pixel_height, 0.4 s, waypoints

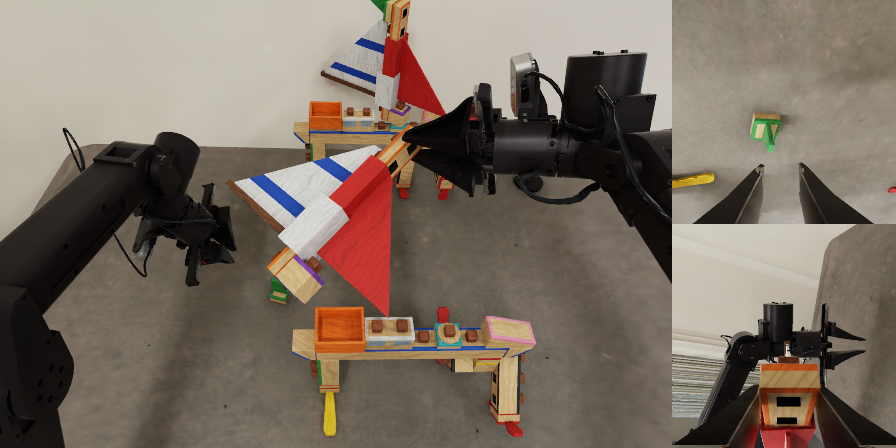R 94 325 389, -90 27 33, 34 93 16, 31. L -164 587 432, 36 92 15, 2 -17 99, 21. Camera 716, 1 76 65, 100 -1 0

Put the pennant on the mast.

R415147391500500500469 L258266081479529484498
